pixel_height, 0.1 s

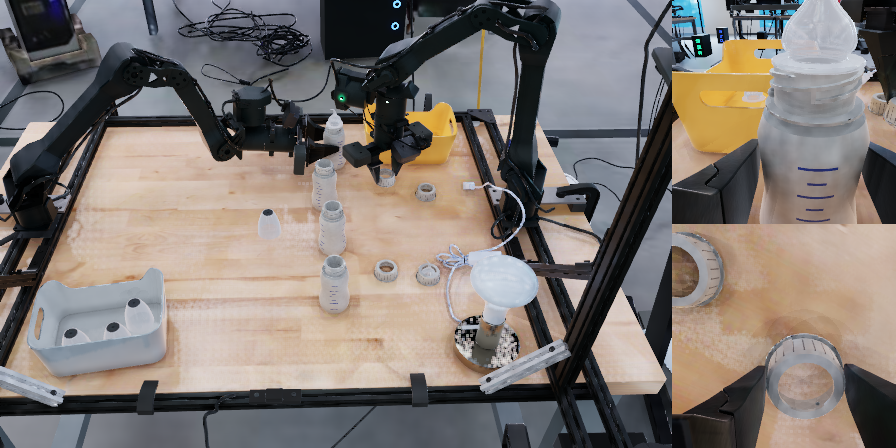R 106 766 985, 1 100 -1, -85 0 -52, 38. L 0 754 1079, 99 10 7, 8 0 -100, 46. Camera 813, 0 68 74, 100 -1 0

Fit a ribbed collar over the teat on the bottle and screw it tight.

R382154091500495500462 L333142059500500500454
